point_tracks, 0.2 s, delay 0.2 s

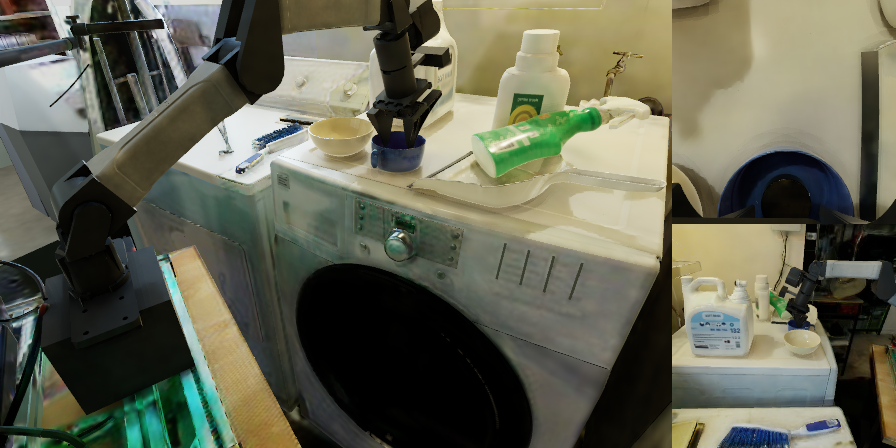R 119 -158 761, 30 64 71, 72 33 -61, 56. Camera 329, -5 -84 -54
0: (383.8, 89.3, 0.676)
1: (381.6, 139.7, 0.784)
2: (413.2, 147.7, 0.738)

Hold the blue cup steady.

0: (384.6, 101.2, 0.690)
1: (381.0, 150.2, 0.796)
2: (412.2, 158.8, 0.750)
